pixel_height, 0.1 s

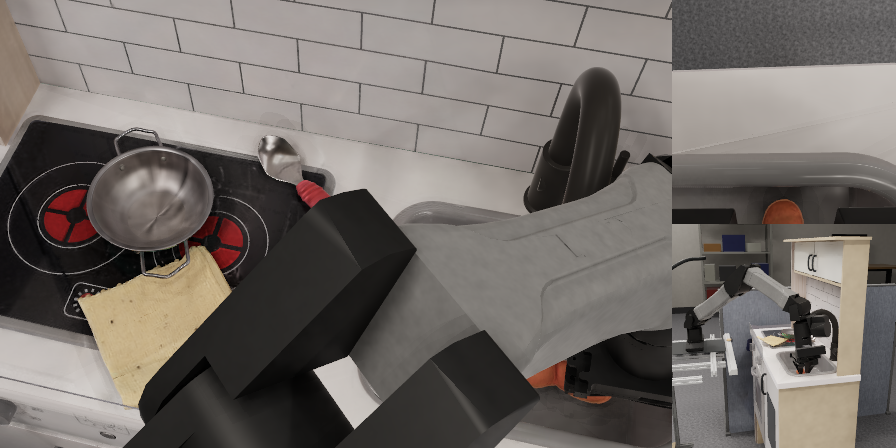R 184 604 244, 19 98 2, -26 7 -96, 14. Camera 632, 0 85 53, 100 0 0

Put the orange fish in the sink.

R575379024500501499486
